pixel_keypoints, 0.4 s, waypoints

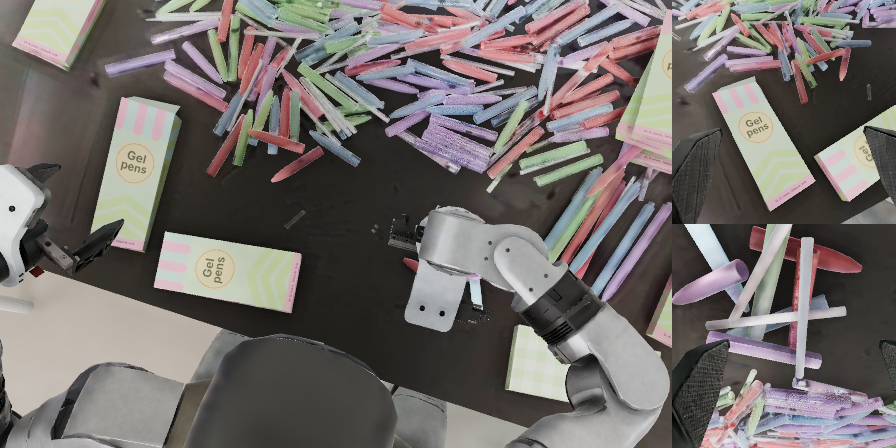R 118 16 909, 5 -1 100, -97 -25 5, 82. L -243 -26 805, 54 -49 68, 77 62 -16, 82. Camera 951, 0 -16 -99

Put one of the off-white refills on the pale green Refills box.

R617522494652533495561498494
